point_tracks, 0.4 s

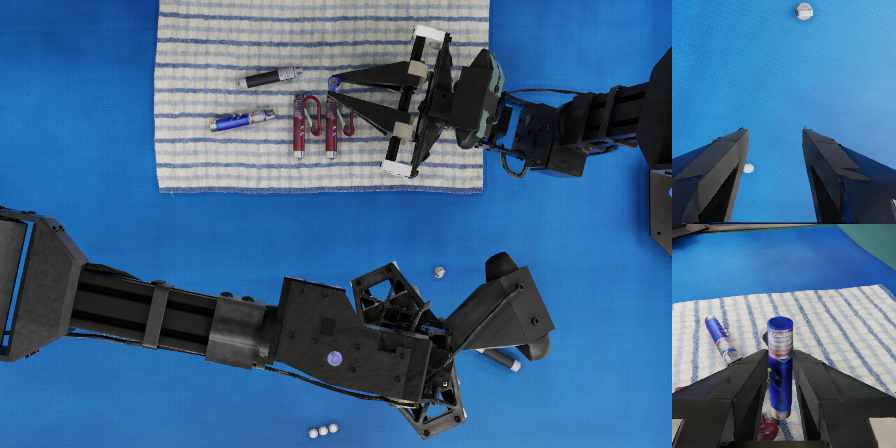R 5 -143 799, -97 -24 2, 24 -97 -1, 12. L 69 116 757, 9 6 99, 41 91 -9, 28. Camera 860, 1 0 -100
0: (452.7, 114.4, 0.797)
1: (337.1, 101.9, 0.799)
2: (344.4, 72.4, 0.799)
10: (406.2, 353.9, 0.638)
11: (416.0, 363.3, 0.755)
12: (395.6, 318.5, 0.759)

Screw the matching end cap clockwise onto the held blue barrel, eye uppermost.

0: (436.9, 84.6, 0.791)
1: (323.8, 56.8, 0.792)
2: (330.0, 38.4, 0.792)
10: (434.9, 298.8, 0.673)
11: (446.8, 316.5, 0.789)
12: (422.1, 276.2, 0.795)
